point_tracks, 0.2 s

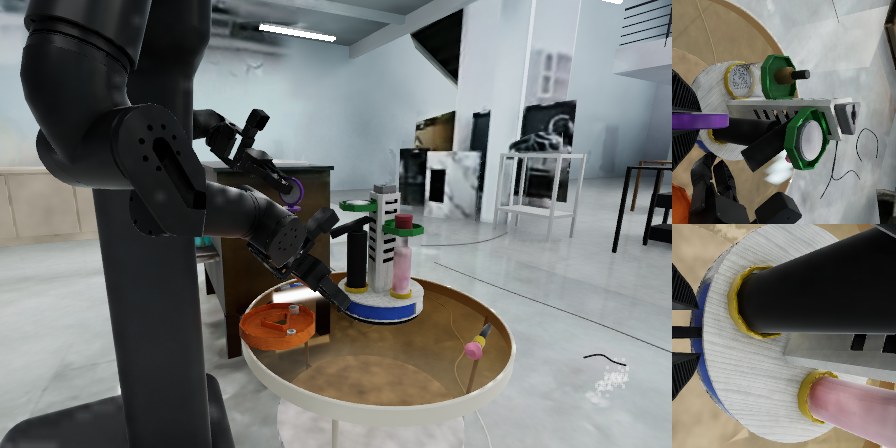R 9 175 774, 54 65 54, 58 17 -80, 31. L -124 -92 891, 77 60 -23, -41 19 -89, 10. Camera 377, 1 -98 -21
0: (308.8, 270.7, 0.710)
1: (333.4, 297.3, 0.794)
2: (346.6, 305.2, 0.754)
10: (255.5, 162.6, 0.918)
11: (285.2, 189.0, 0.877)
12: (291.4, 187.9, 0.904)

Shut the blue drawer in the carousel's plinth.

0: (308.5, 270.5, 0.709)
1: (332.9, 297.1, 0.793)
2: (346.4, 305.1, 0.753)
10: (255.5, 162.6, 0.918)
11: (286.3, 188.8, 0.881)
12: (290.4, 188.1, 0.899)
